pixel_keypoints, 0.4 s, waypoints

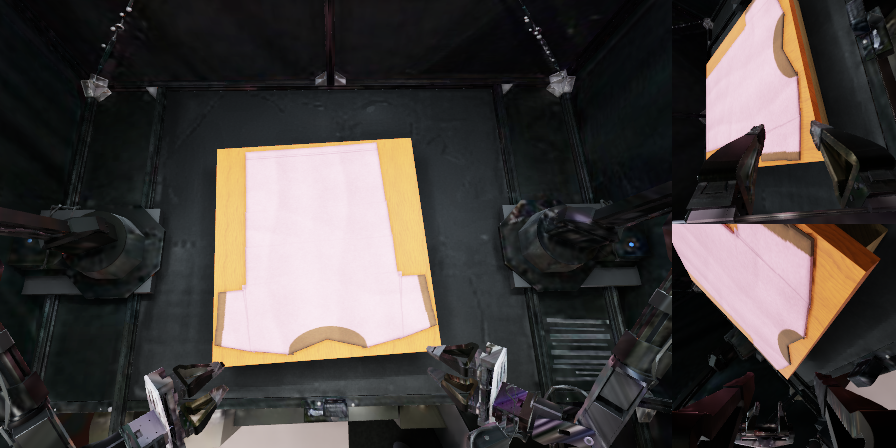R 160 226 626, -78 -19 60, 16 87 47, 43. L -191 254 615, 70 -29 65, -5 89 45, 43. Camera 840, 1 -30 -95

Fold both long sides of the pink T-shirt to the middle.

R649636523583596577590653534 L321682527387682535387624579
